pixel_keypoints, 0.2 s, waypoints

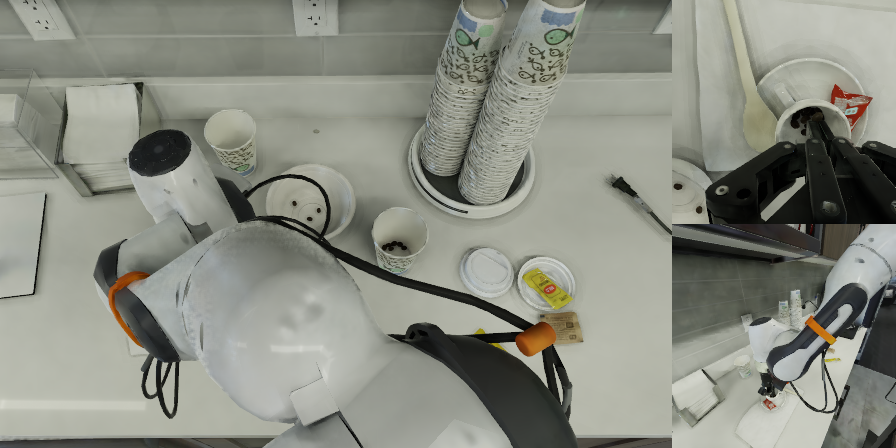R -185 79 900, 2 46 89, -98 18 -7, 5. Camera 893, -1 -45 -89

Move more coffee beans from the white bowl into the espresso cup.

R373524490394569492383573493
